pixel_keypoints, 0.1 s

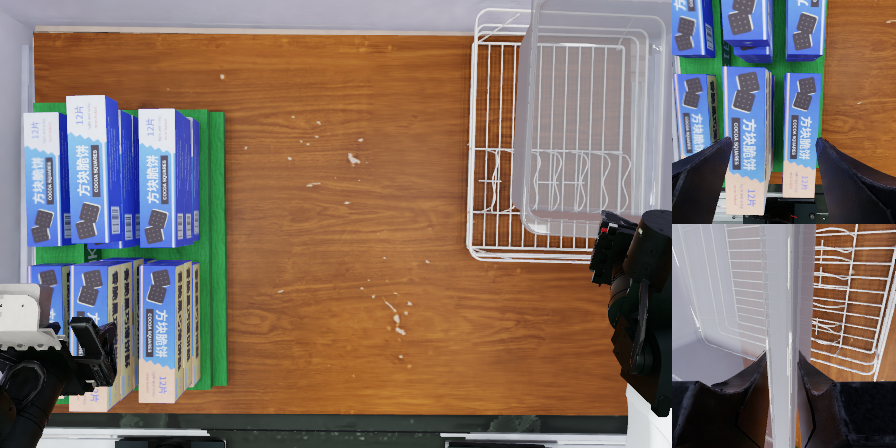R 363 0 687, 46 -45 77, -1 86 51, 16. L -310 126 634, -1 -64 77, 100 0 0, 67. Camera 971, 0 2 -100

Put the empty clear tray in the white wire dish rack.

R752537560758486574755506556 L204790500284654500209654500
